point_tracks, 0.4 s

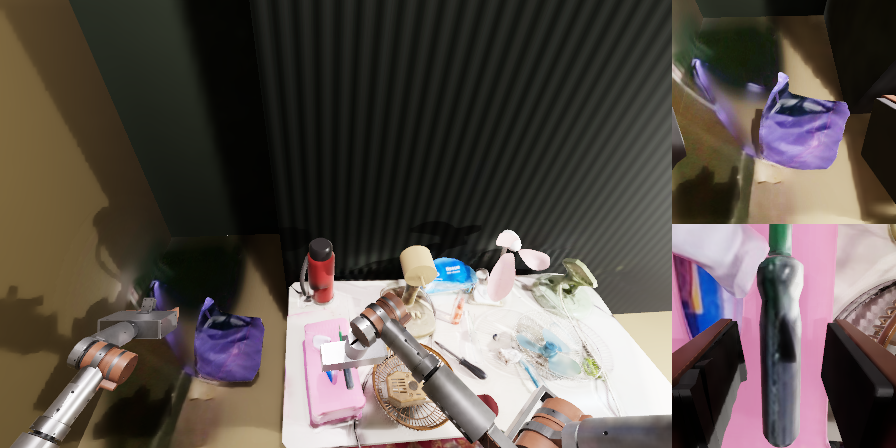R 31 358 820, -7 57 82, 99 -8 14, 33. L -483 246 884, -3 1 100, 100 1 3, 72. Base. Camera 939, 2 -75 -66
0: (353.1, 352.6, 0.721)
1: (337.7, 365.0, 0.816)
2: (358.1, 362.1, 0.823)
10: (135.3, 326.3, 0.764)
11: (177.9, 313.0, 0.885)
12: (144.1, 312.8, 0.882)
base: (0.000, 0.000, 0.000)

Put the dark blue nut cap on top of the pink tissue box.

0: (389.2, 338.3, 0.708)
1: (369.2, 353.1, 0.803)
2: (388.6, 349.6, 0.811)
10: (135.2, 326.3, 0.764)
11: (177.8, 312.9, 0.885)
12: (144.0, 312.8, 0.882)
base: (0.000, 0.000, 0.001)
